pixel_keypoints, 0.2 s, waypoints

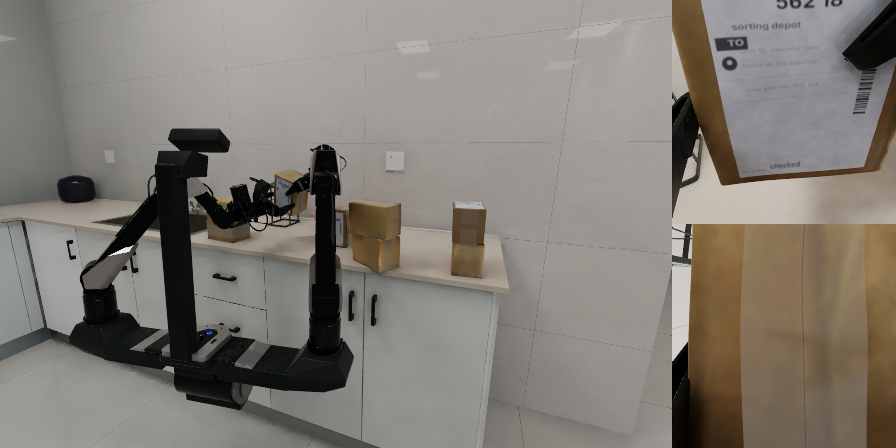R -152 -129 1264, -65 31 70, -59 37 -71, 79. L -202 -93 1263, 67 -34 66, 74 44 -51, 106. Camera 371, 0 -97 -22

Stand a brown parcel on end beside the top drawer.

R479431500468445495453455505 L426479499461474502439455499
